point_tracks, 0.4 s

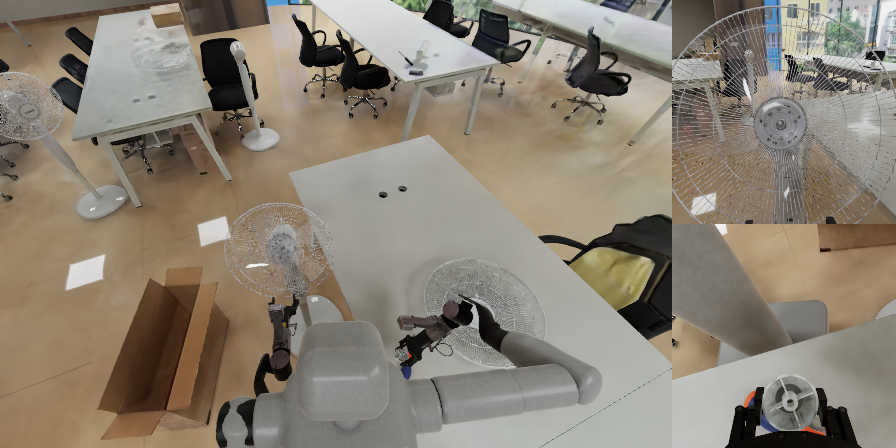R 234 462 1047, -62 69 37, -13 -56 82, 50. L -196 285 1121, -11 -60 79, 99 -11 5, 71. Camera 1189, -3 -65 -76
0: (427.5, 336.7, 1.002)
1: (405.7, 365.0, 1.018)
2: (399.5, 346.6, 1.076)
10: (282.7, 327.9, 1.026)
11: (295.9, 298.4, 1.123)
12: (271.8, 301.3, 1.118)

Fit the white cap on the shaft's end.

0: (403.0, 312.9, 1.043)
1: (376.5, 336.5, 1.037)
2: (374.5, 326.2, 1.092)
10: (284.8, 330.4, 1.026)
11: (303.8, 300.6, 1.107)
12: (280.3, 299.9, 1.120)
